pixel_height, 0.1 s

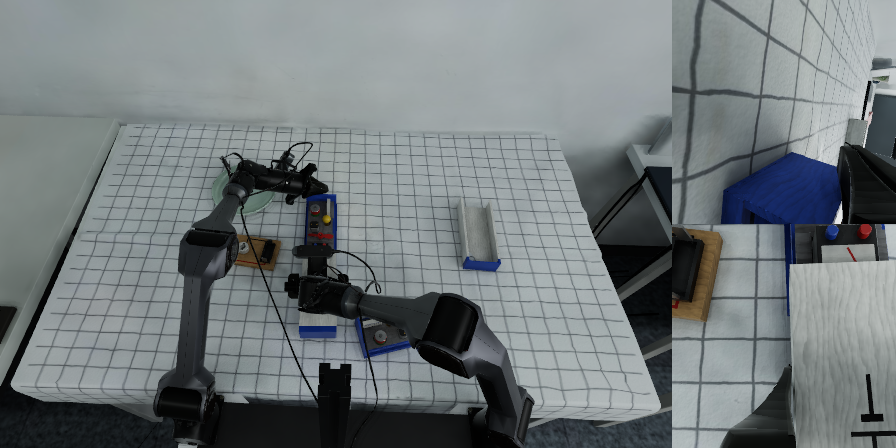R -33 884 419, 0 87 49, 100 0 -1, 82. L -28 867 694, 83 50 23, 49 -86 13, 0. Camera 928, 1 83 56, 100 -1 0

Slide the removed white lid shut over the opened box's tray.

R319280045500500501489 L323189059499501501500
